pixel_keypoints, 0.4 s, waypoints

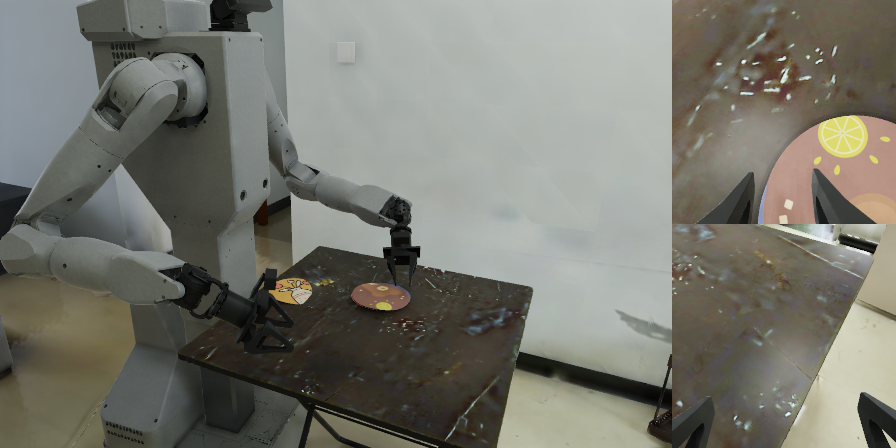R -95 217 992, 85 47 24, 8 34 -94, 89. L 181 156 1365, -3 88 -47, -99 3 12, 35. Camera 677, 0 -94 -34

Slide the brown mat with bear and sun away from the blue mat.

R396626495452644495450689494 L550522536529574555542577539
